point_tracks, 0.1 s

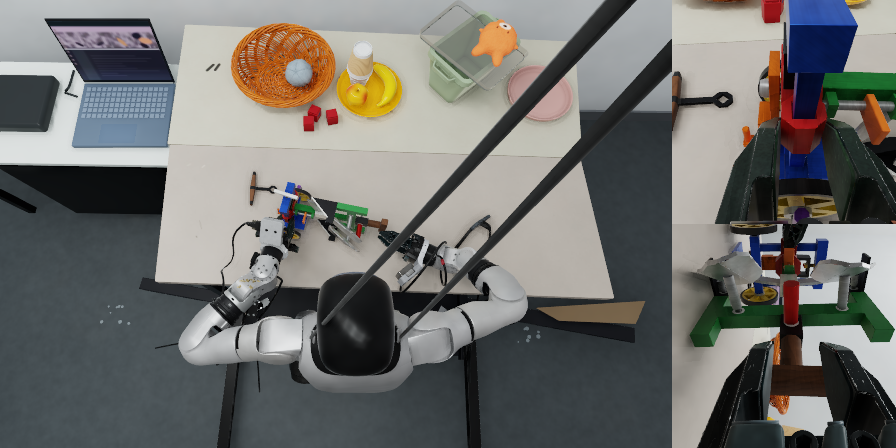R 112 29 999, -92 -37 12, 1 -32 -95, 27. L -119 -13 1016, 24 -75 62, 97 21 -13, 22. Camera 1046, 1 -31 -95
0: (430.7, 255.6, 0.985)
1: (382.0, 239.2, 1.022)
2: (384.3, 233.3, 0.977)
10: (270.5, 258.2, 0.941)
11: (295.4, 220.5, 1.013)
12: (278.9, 216.9, 1.018)

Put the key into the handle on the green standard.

0: (435.9, 257.6, 0.984)
1: (385.8, 243.6, 1.039)
2: (390.7, 232.8, 0.956)
10: (270.3, 258.2, 0.941)
11: (291.1, 219.5, 1.014)
12: (283.2, 217.8, 1.017)
